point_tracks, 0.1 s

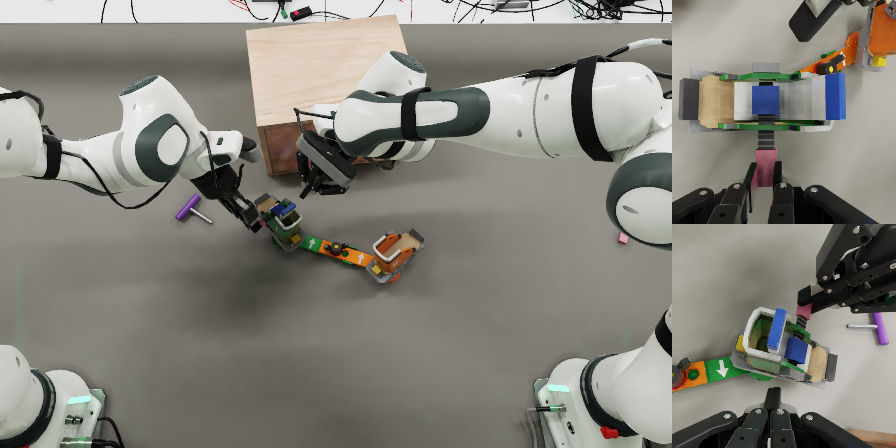R -64 -66 1018, -52 58 63, -76 -65 -2, 2. L -173 1 1000, 40 64 66, 63 33 -70, 17. Camera 1028, 2 -40 -92
0: (335.2, 154.8, 0.942)
1: (309.5, 196.1, 1.018)
2: (301.8, 189.4, 1.018)
10: (220.0, 184.6, 0.921)
11: (257.1, 227.7, 0.987)
12: (247.9, 221.8, 1.013)

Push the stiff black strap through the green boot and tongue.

0: (329.6, 155.4, 0.954)
1: (305.6, 195.8, 1.032)
2: (297.6, 189.5, 1.031)
10: (220.2, 184.5, 0.921)
11: (255.0, 226.2, 0.993)
12: (250.1, 223.0, 1.007)
